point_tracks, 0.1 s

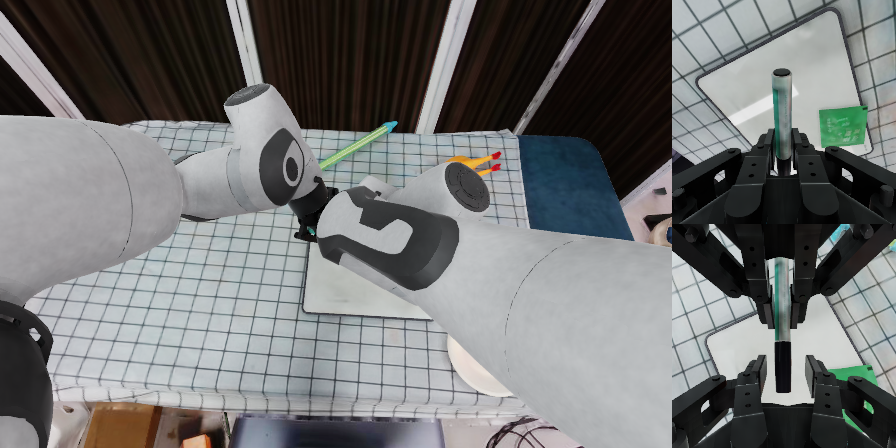R 39 45 724, -36 28 89, 50 -75 43, 35. L -11 23 735, 34 62 71, 48 -76 43, 14. Camera 792, 0 -49 -87
0: (384.7, 231.0, 0.617)
1: (349.1, 257.5, 0.712)
2: (362.3, 236.0, 0.736)
10: (306.9, 195.3, 0.650)
11: (334.5, 228.8, 0.742)
12: (326.4, 241.8, 0.728)

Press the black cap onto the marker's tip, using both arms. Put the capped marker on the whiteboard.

0: (428.5, 236.9, 0.592)
1: (383.9, 265.6, 0.683)
2: (401.7, 249.1, 0.710)
10: (314.5, 211.8, 0.672)
11: (338.8, 245.1, 0.761)
12: (334.2, 252.8, 0.753)
